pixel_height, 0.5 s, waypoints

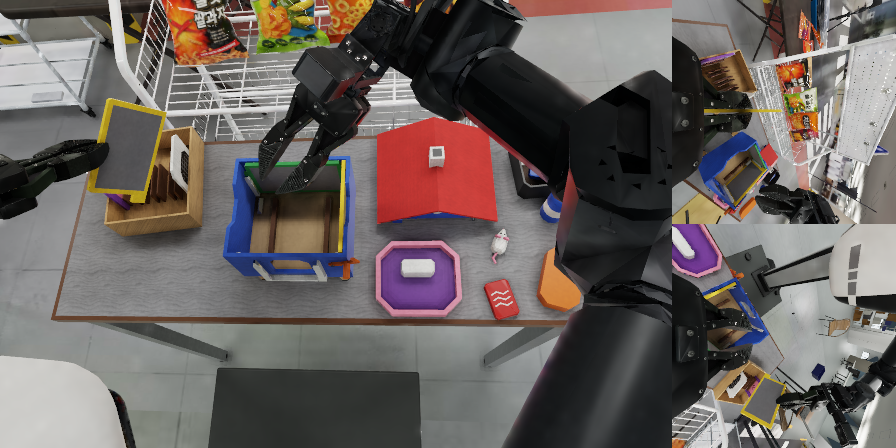R -155 575 300, -66 61 -43, -70 -30 65, 26. L -417 565 366, 51 54 67, 85 -18 -49, 6. Camera 839, -11 92 37, 99 12 0

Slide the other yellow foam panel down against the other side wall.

R242175281449527537501 L110172319537550477494
